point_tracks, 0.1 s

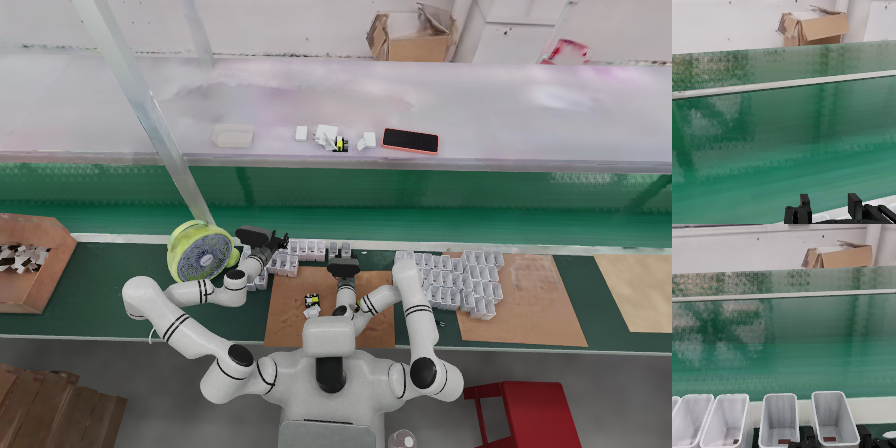R 36 113 1252, 2 -47 88, 100 3 -1, 39. L -193 39 1194, 19 -36 91, 97 20 -12, 39. Camera 1146, 1 -56 -83
0: (346.3, 275.2, 1.146)
1: (338.0, 255.1, 1.253)
2: (354.2, 255.6, 1.252)
10: (266.7, 250.4, 1.085)
11: (287.9, 237.2, 1.191)
12: (271.6, 233.6, 1.198)

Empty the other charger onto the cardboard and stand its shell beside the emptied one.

0: (346.3, 275.3, 1.146)
1: (337.0, 255.1, 1.252)
2: (355.2, 255.7, 1.251)
10: (266.6, 250.5, 1.085)
11: (287.9, 237.2, 1.191)
12: (271.6, 233.6, 1.198)
